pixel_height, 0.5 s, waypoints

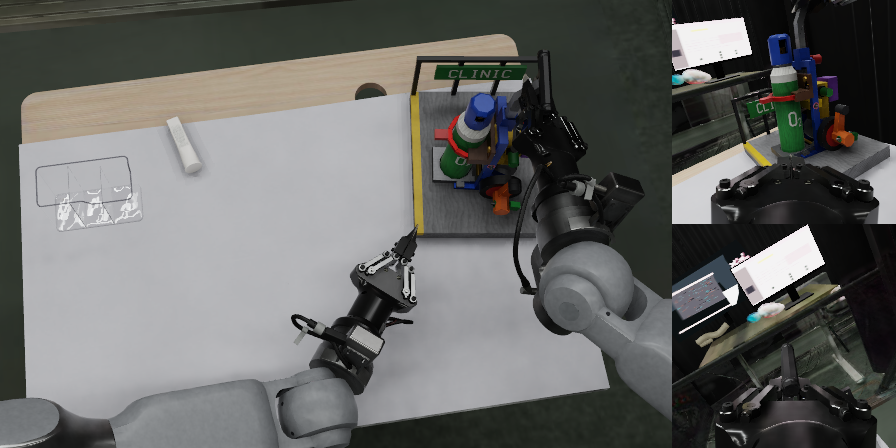R 242 1007 561, -9 24 97, 89 46 -3, 14. L 107 1173 428, 44 22 87, 85 19 -49, 0. Camera 1270, 0 94 35, 100 0 0

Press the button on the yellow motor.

R524084261499501496494 L415230096500500500500
